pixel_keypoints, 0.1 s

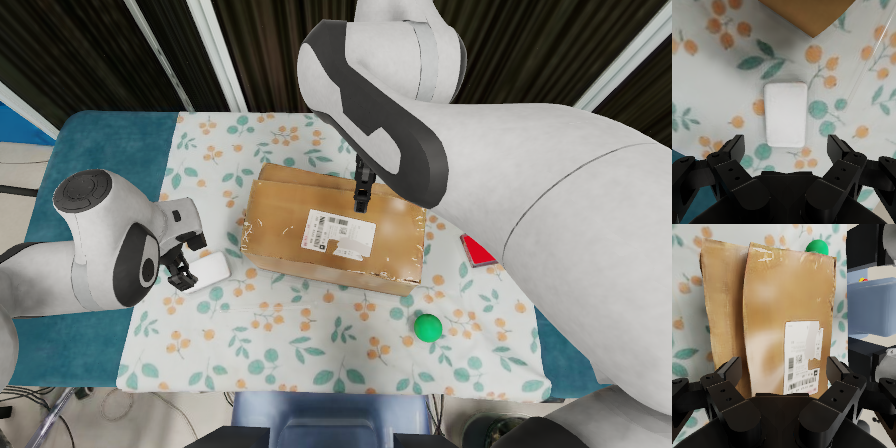R 49 -58 644, -6 70 71, -15 70 -70, 85. L -311 77 749, 0 36 93, 41 85 -33, 85. Camera 839, -1 -36 -93

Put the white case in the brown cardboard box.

R533359513527423509521477508 L325528500358589500345522500
